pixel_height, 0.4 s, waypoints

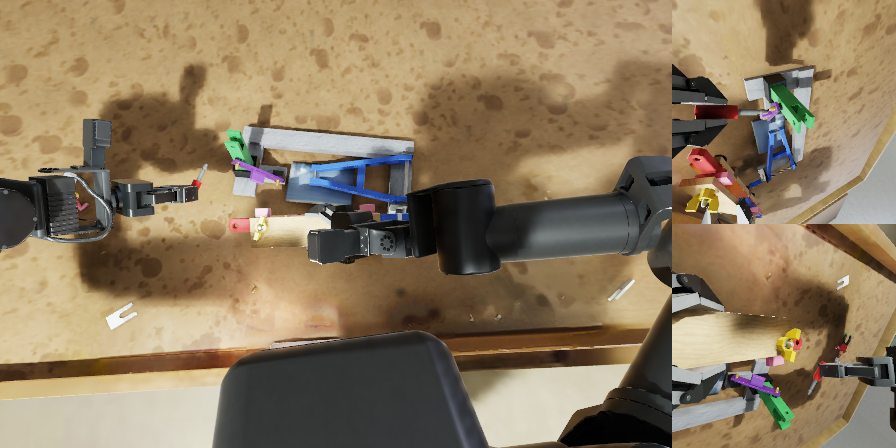R -40 703 213, -69 67 27, -4 -40 91, 56. L -281 697 286, 68 65 34, 73 -57 -36, 16. Camera 848, 0 95 31, 100 0 0

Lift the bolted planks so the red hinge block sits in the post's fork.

R303182218552488485485 L187193151500500500484
